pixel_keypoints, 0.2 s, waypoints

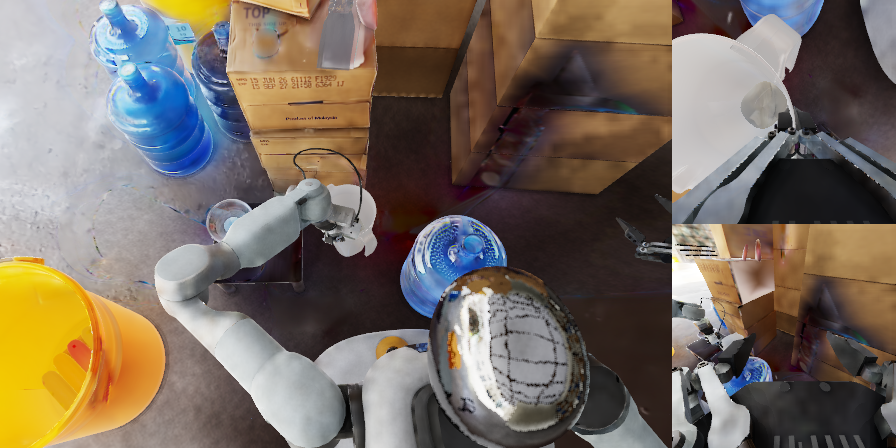R 581 -33 844, -47 -69 55, 87 -47 15, 92. L 24 46 1310, 27 34 90, -32 91 -25, 5. Camera 1514, 0 -35 -94

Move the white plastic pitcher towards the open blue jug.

L492509499503534499505526497
